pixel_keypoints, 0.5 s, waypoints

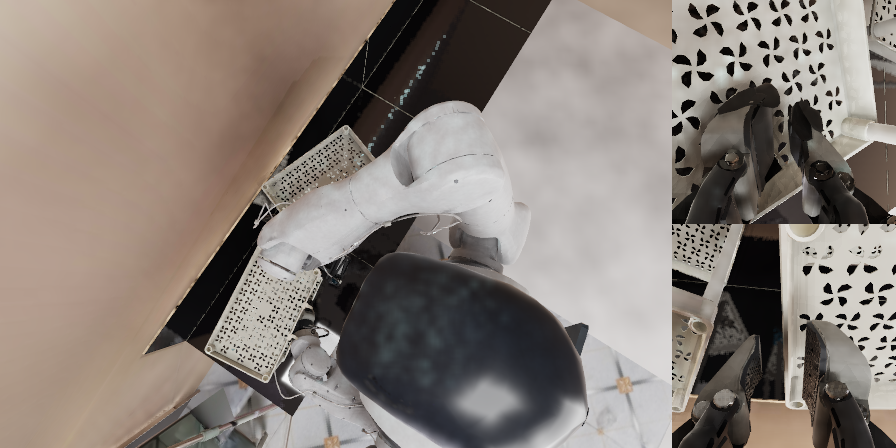R -102 78 877, -6 16 99, -43 89 -17, 24. L -110 215 1119, -17 -62 77, 52 -72 -46, 6. Camera 1196, 0 -18 -98

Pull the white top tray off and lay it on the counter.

R455545520461545515458556520 L470657511468606514465612510
